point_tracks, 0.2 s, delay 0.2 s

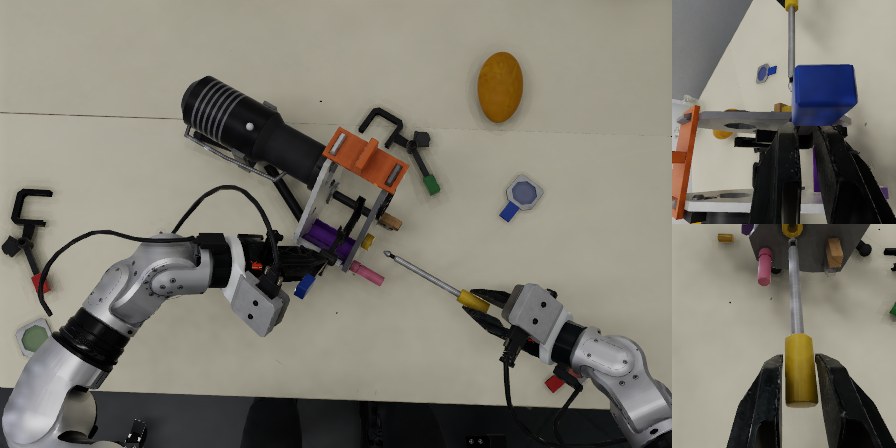R 170 96 733, -74 -31 59, 51 -84 20, 16. L -24 46 695, 88 2 48, -33 76 56, 8. Camera 840, 0 -25 -97
0: (570.8, 344.7, 0.662)
1: (468.2, 315.4, 0.729)
2: (481.7, 290.2, 0.737)
10: (214.7, 264.6, 0.637)
11: (311.9, 272.2, 0.703)
12: (319.4, 255.0, 0.687)

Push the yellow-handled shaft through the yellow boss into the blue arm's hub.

0: (570.8, 344.7, 0.662)
1: (471.2, 310.0, 0.731)
2: (478.7, 295.8, 0.735)
10: (231.7, 248.6, 0.662)
11: (324.0, 254.8, 0.728)
12: (329.6, 242.7, 0.716)
